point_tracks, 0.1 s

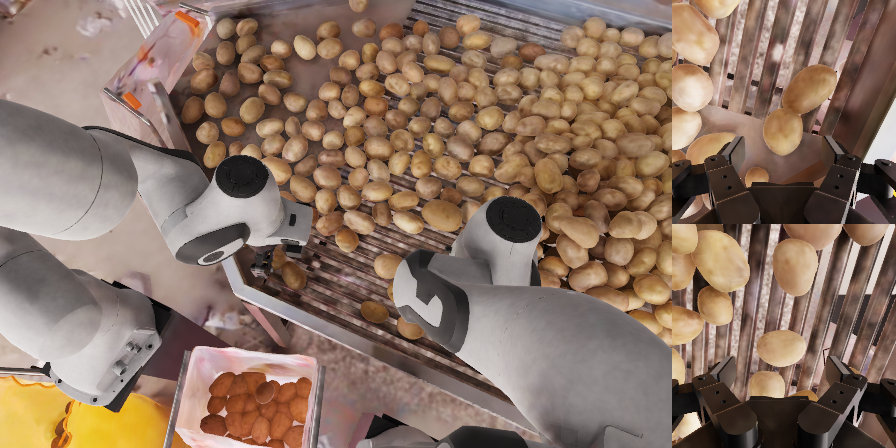R 222 111 918, 0 36 93, -24 90 -35, 81. L -128 52 967, 0 36 93, -15 92 -35, 67. Camera 995, 0 -36 -93
0: (471.2, 265.3, 0.806)
1: (458.9, 258.4, 0.935)
2: (450.4, 309.4, 0.900)
10: (262.8, 229.1, 0.855)
11: (266.6, 271.2, 0.952)
12: (275.4, 229.8, 0.982)

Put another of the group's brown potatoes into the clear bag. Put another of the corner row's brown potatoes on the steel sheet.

0: (469.0, 267.7, 0.819)
1: (457.3, 260.5, 0.949)
2: (448.8, 310.9, 0.913)
10: (263.3, 232.0, 0.869)
11: (267.0, 273.5, 0.965)
12: (275.5, 232.6, 0.996)
